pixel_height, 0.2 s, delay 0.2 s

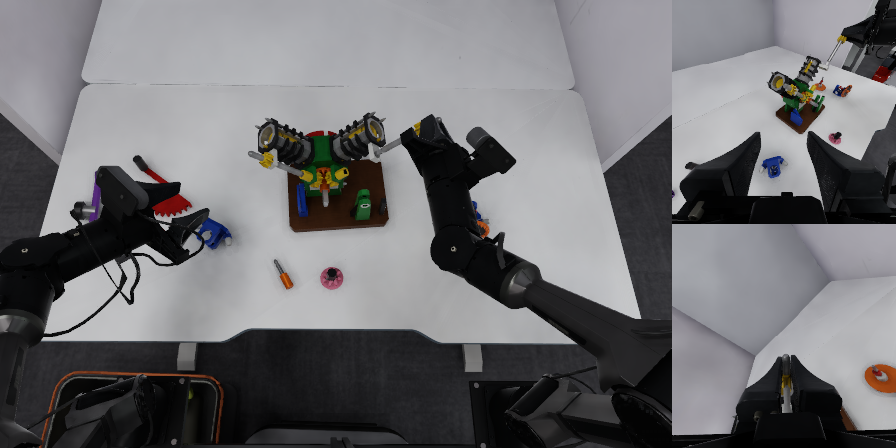R 158 567 404, -6 15 99, 71 70 -6, 10. L -219 613 291, 59 49 64, 74 0 -68, 59. Camera 849, 1 92 39, 100 -2 0

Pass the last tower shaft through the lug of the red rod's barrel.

R412137255495494500490 L187203236500500500501
